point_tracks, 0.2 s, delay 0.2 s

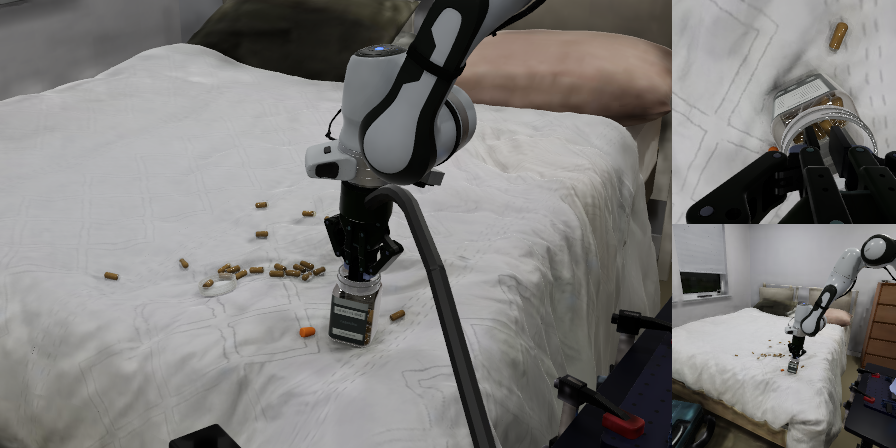R 33 84 1327, -7 88 47, 72 37 -59, 16. Camera 687, 0 -92 -39
0: (365.8, 208.4, 1.271)
1: (349.9, 276.5, 1.338)
2: (367.8, 286.5, 1.317)

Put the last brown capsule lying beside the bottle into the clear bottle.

0: (371.3, 173.8, 1.249)
1: (354.3, 244.9, 1.315)
2: (373.0, 254.7, 1.293)
